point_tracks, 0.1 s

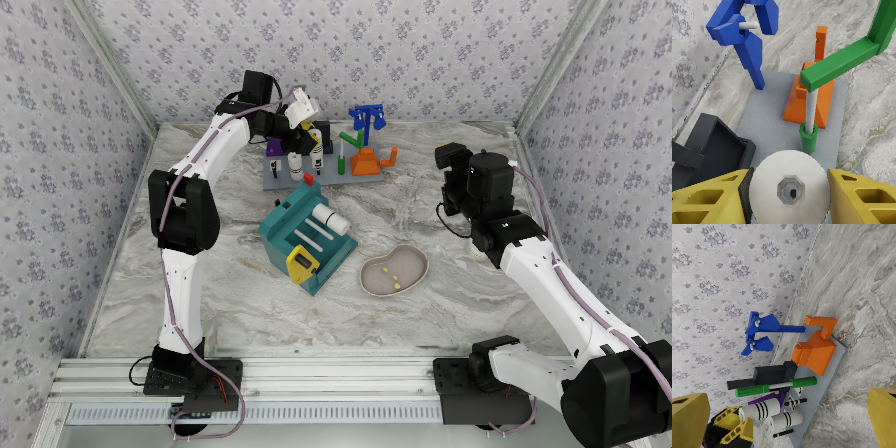R 231 -112 770, -12 -54 83, 31 77 55, 80. L -57 -222 919, 73 2 68, 35 85 -40, 36. Camera 855, -1 -50 -86
0: (470.1, 198.6, 0.670)
1: (442.1, 149.9, 0.742)
2: (449.0, 190.4, 0.797)
10: (272.5, 125.9, 0.838)
11: (316.8, 144.1, 0.908)
12: (309.7, 127.5, 0.930)

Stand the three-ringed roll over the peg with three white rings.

0: (470.1, 198.7, 0.670)
1: (442.1, 149.9, 0.742)
2: (449.0, 190.6, 0.798)
10: (272.7, 127.1, 0.840)
11: (314.5, 140.0, 0.918)
12: (312.0, 134.0, 0.926)
